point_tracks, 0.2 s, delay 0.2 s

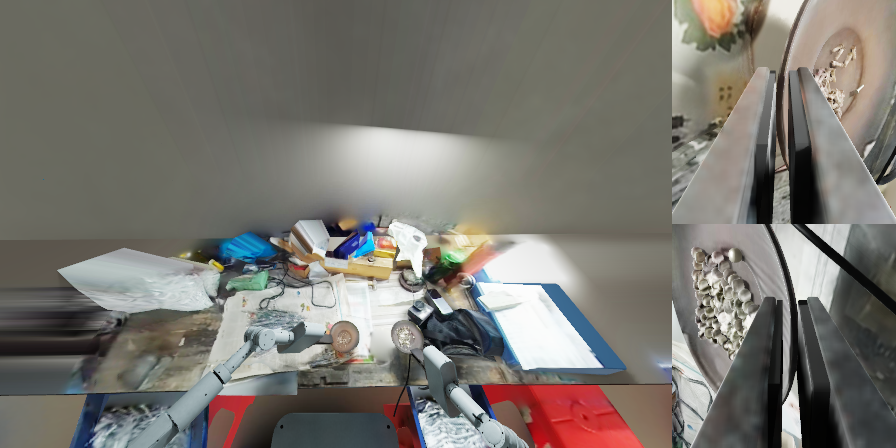R 277 446 788, -21 -2 98, 19 98 6, 4. L -28 434 857, 70 35 62, 67 -63 -39, 4. Base. Camera 970, 0 -70 -71
0: (438.7, 376.7, 0.671)
1: (415.6, 350.0, 0.788)
2: (416.8, 356.7, 0.789)
10: (303.4, 338.5, 0.782)
11: (330.7, 338.2, 0.853)
12: (326.6, 340.9, 0.862)
base: (0.000, 0.000, 0.000)

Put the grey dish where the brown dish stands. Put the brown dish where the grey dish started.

0: (439.3, 377.1, 0.670)
1: (416.2, 350.9, 0.787)
2: (417.2, 356.4, 0.788)
10: (304.8, 338.0, 0.783)
11: (331.7, 337.9, 0.854)
12: (328.2, 340.3, 0.862)
